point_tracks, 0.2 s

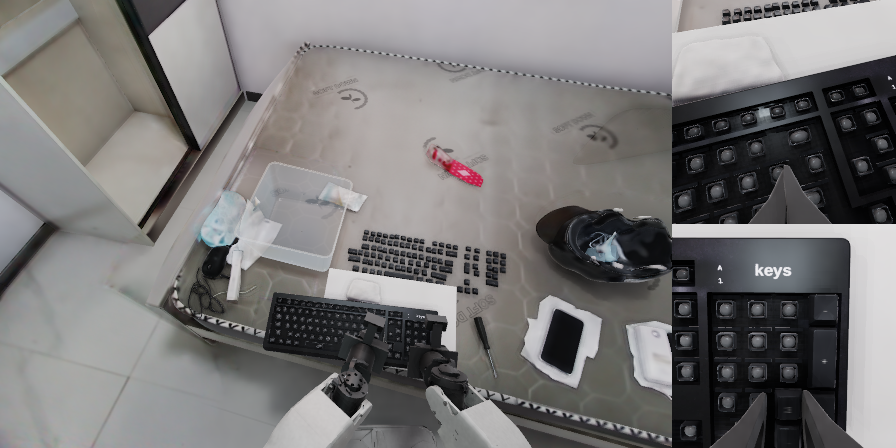R 211 304 797, 6 3 100, 99 10 -6, 22. L 86 266 822, 30 -28 91, 92 33 -20, 0. Base. Camera 970, 1 -54 -84
0: (436.0, 370.8, 0.677)
1: (415.1, 349.3, 0.798)
2: (432.6, 351.5, 0.796)
10: (359.3, 363.5, 0.713)
11: (374.4, 332.8, 0.820)
12: (366.7, 329.7, 0.824)
base: (0.000, 0.000, 0.000)

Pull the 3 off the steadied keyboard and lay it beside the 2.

0: (437.3, 370.4, 0.679)
1: (418.3, 349.2, 0.800)
2: (431.7, 350.8, 0.798)
10: (359.9, 364.3, 0.713)
11: (374.3, 333.4, 0.822)
12: (366.7, 330.3, 0.825)
base: (0.000, 0.000, -0.001)
